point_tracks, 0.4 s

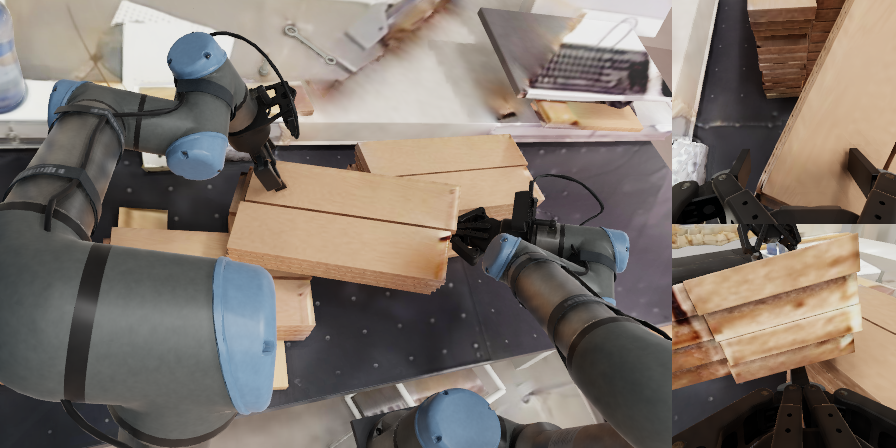R 191 13 1075, -95 -11 30, 28 -73 62, 1. L -109 -101 1043, 28 41 87, 26 84 -48, 86. Camera 1007, 32 -54 -78
0: (503.3, 238.6, 1.039)
1: (436.4, 235.1, 1.069)
2: (438.3, 227.0, 1.081)
10: (249.4, 132.4, 0.939)
11: (282.4, 192.2, 1.017)
12: (270.2, 146.3, 1.069)

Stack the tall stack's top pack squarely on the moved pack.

0: (504.1, 234.6, 1.029)
1: (436.7, 231.0, 1.059)
2: (438.6, 222.9, 1.072)
10: (249.3, 132.2, 0.939)
11: (282.3, 192.0, 1.017)
12: (270.3, 146.4, 1.068)
